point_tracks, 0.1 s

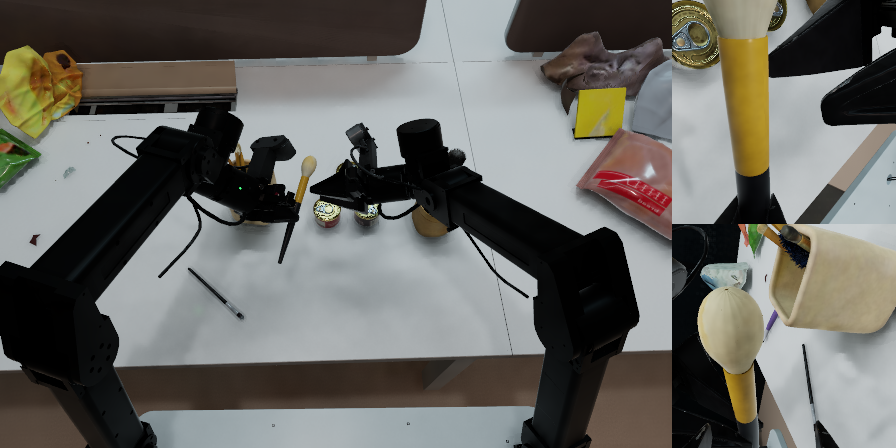R -24 -49 802, -95 10 29, 31 22 93, 46. L -74 -11 788, 65 34 68, 71 7 -70, 12. Camera 849, 0 -45 -89
0: (393.4, 184.9, 0.766)
1: (314.6, 188.4, 0.771)
2: (328.1, 199.4, 0.832)
10: (231.3, 188.8, 0.706)
11: (296.6, 218.0, 0.777)
12: (283.9, 216.7, 0.800)

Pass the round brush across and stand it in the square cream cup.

0: (385.0, 184.1, 0.764)
1: (305.7, 187.2, 0.765)
2: (319.2, 198.1, 0.828)
10: (232.2, 186.3, 0.714)
11: (296.6, 216.0, 0.783)
12: (289.6, 214.3, 0.799)
